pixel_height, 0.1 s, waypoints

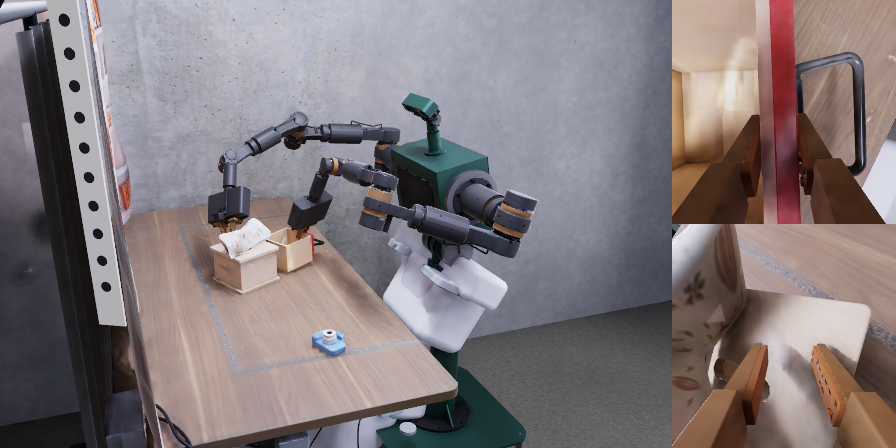R -326 683 1743, 3 75 -66, -84 38 40, 24. L -113 725 1886, -29 91 31, 66 -4 75, 15. Camera 817, 0 34 94, 100 0 0

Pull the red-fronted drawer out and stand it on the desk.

R228238134500500500499 L304233093497501504485
